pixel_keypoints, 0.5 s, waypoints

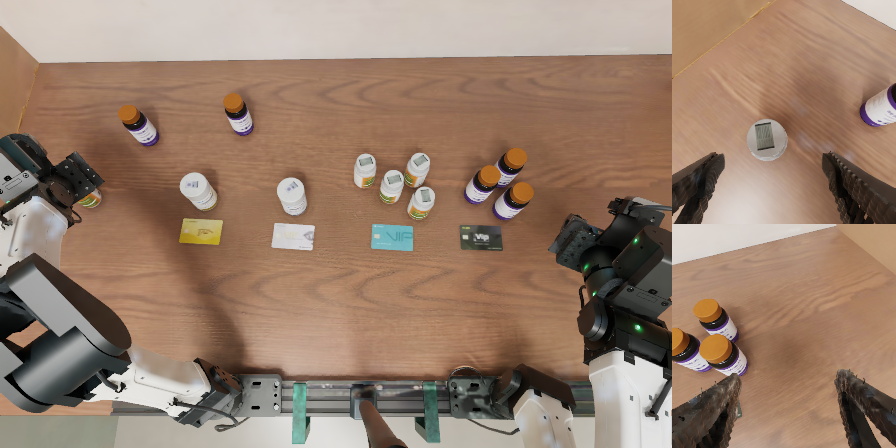R 419 8 639, 35 -51 79, 91 39 -15, 69. L -514 -79 740, -43 -27 86, 77 -60 20, 70. Camera 788, -2 -33 -94

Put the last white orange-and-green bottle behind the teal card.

R769574500730493499781522500 L216456501250416501207457501
